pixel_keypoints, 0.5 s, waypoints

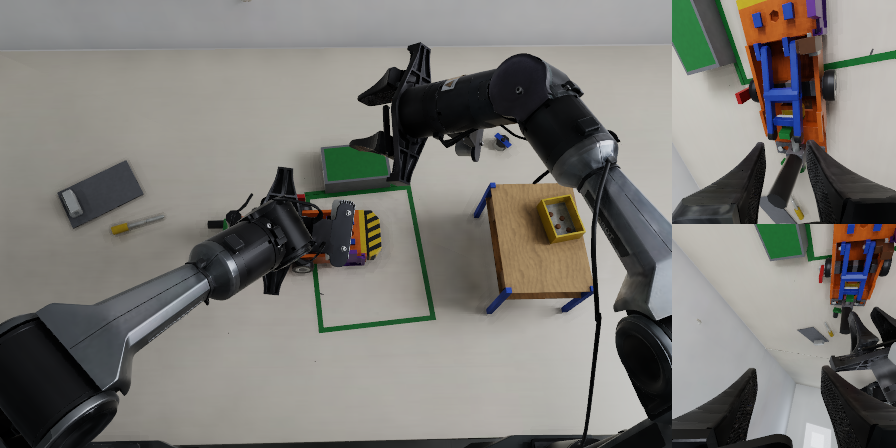R 38 -126 701, -67 0 75, -18 97 -15, 54. L -80 9 804, -9 0 100, -12 99 -1, 35. Camera 850, 0 -41 -91

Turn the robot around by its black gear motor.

R608328500535311500525389501 L419482482436518484416463485
